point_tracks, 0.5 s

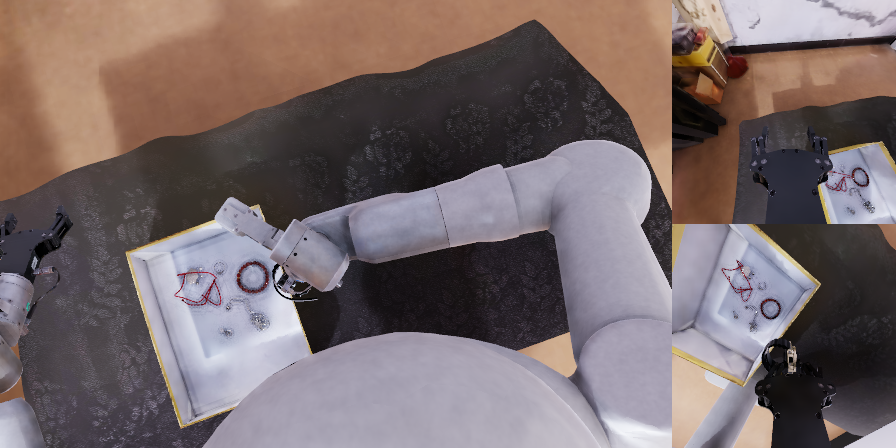R -64 68 1026, -13 11 99, 55 -82 16, 11. L -452 -7 946, -11 -67 73, 99 -16 1, 69. Camera 1194, 0 -18 -98
0: (302.2, 262.4, 0.907)
1: (291.4, 273.6, 1.023)
2: (302.1, 257.8, 1.028)
10: (14.6, 277.8, 0.858)
11: (65.1, 214.8, 0.946)
12: (6.3, 224.2, 0.946)

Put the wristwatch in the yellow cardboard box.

0: (279.4, 297.9, 0.899)
1: (272.5, 303.6, 1.015)
2: (278.1, 292.4, 1.019)
10: (14.7, 277.6, 0.858)
11: (65.1, 214.6, 0.946)
12: (6.3, 224.0, 0.946)
